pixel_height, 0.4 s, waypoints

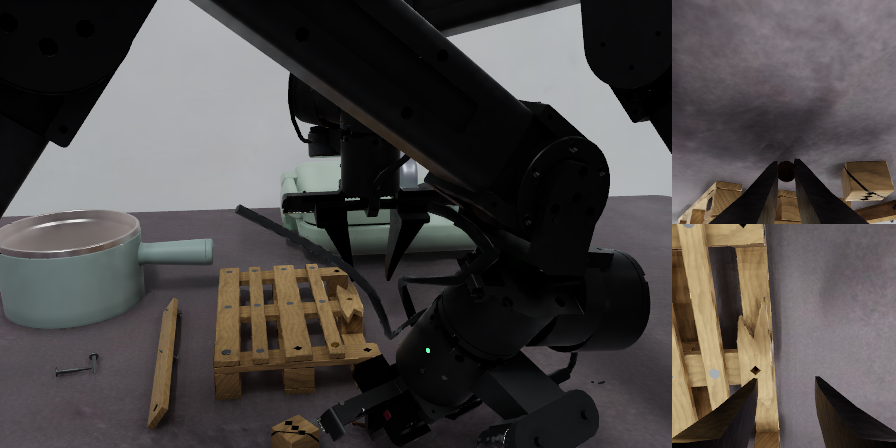R 35 245 616, 1 100 5, 99 -2 10, 34. L 34 294 425, -35 82 45, -79 0 -61, 10. Camera 315, 0 30 95, 100 0 0

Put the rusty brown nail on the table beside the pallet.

R352267074494497501499 L381423021500500500490
